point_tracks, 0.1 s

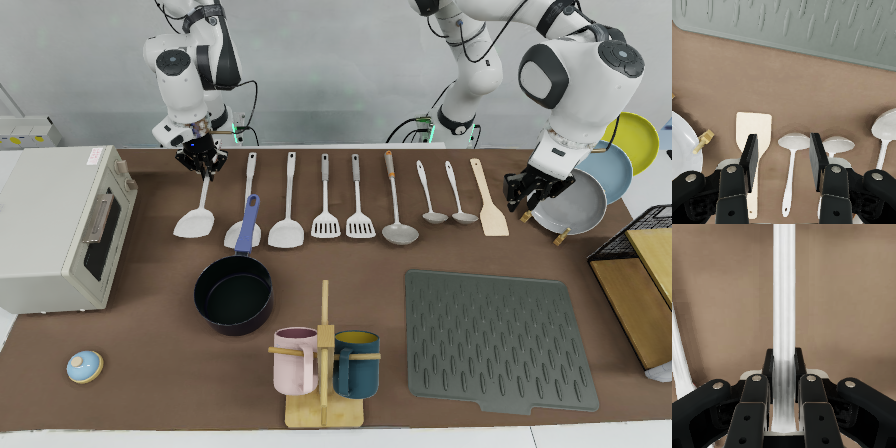R -351 -132 1086, -5 61 79, -100 -3 -4, 16. L 395 -40 842, -4 58 81, -99 7 -9, 42. Camera 883, 2 -58 -82
0: (198.3, 142.3, 0.991)
1: (214.7, 176.2, 1.087)
2: (201.3, 175.7, 1.085)
10: (548.5, 165.6, 0.745)
11: (507.8, 205.9, 0.839)
12: (535.3, 204.1, 0.845)

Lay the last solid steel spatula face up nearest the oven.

0: (200.4, 155.7, 1.023)
1: (212.6, 187.1, 1.120)
2: (205.3, 186.9, 1.118)
10: (551.1, 163.8, 0.739)
11: (510.4, 204.8, 0.834)
12: (538.4, 202.5, 0.840)
